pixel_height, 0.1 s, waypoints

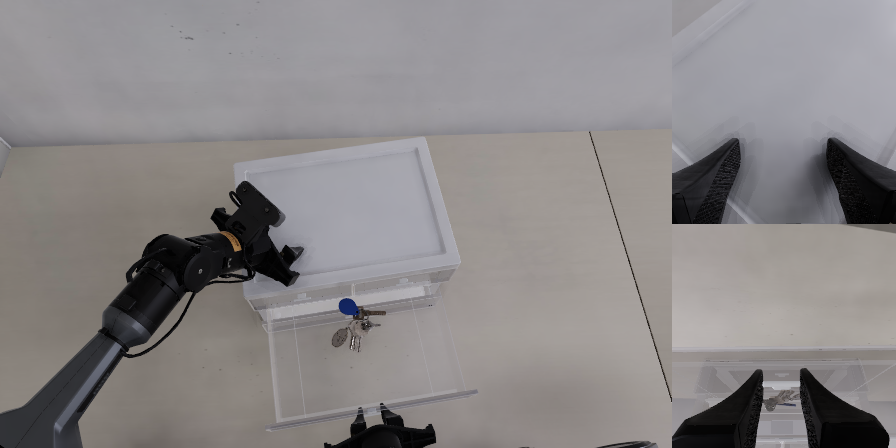R 46 828 48, -9 80 60, -99 0 -16, 28. L -101 697 304, 43 77 47, 74 0 -67, 68. Camera 940, -1 90 43, 100 2 0

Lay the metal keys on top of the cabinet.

R373416112500500500491 L308300273514509503500
